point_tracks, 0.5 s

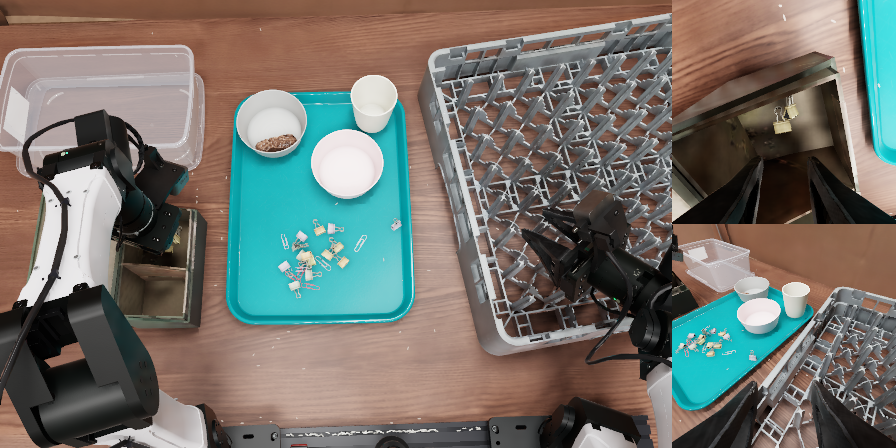R 266 3 733, -62 -52 59, 74 -64 21, 39. L -269 20 844, 2 32 95, 95 29 -11, 33. Camera 906, -1 -30 -95
0: (625.2, 279.3, 0.662)
1: (525.2, 240.9, 0.727)
2: (555.1, 212.0, 0.739)
10: (127.6, 210.2, 0.730)
11: (173.2, 242.7, 0.841)
12: (140.8, 232.2, 0.847)

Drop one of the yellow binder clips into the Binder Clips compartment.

0: (625.2, 279.3, 0.662)
1: (524.9, 241.2, 0.727)
2: (555.2, 211.7, 0.739)
10: (135.8, 205.4, 0.708)
11: (182.3, 237.3, 0.820)
12: (147.1, 230.5, 0.824)
